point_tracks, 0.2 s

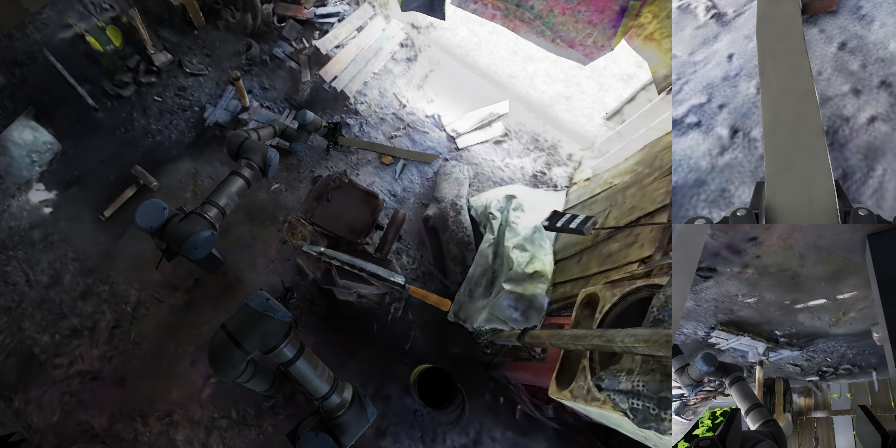R -238 231 1523, -31 -61 73, -93 34 -11, 79. L 33 -434 2143, 59 21 78, -26 96 -6, 47. Camera 1946, 0 -31 -95
0: (279.1, 310.6, 1.436)
1: (284.8, 281.2, 1.529)
2: (259.5, 290.8, 1.518)
10: (328.4, 132.6, 2.050)
11: (340.6, 147.4, 2.141)
12: (343.9, 135.2, 2.145)

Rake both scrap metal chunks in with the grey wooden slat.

10: (323.2, 129.6, 2.052)
11: (335.9, 143.2, 2.141)
12: (338.2, 138.4, 2.142)
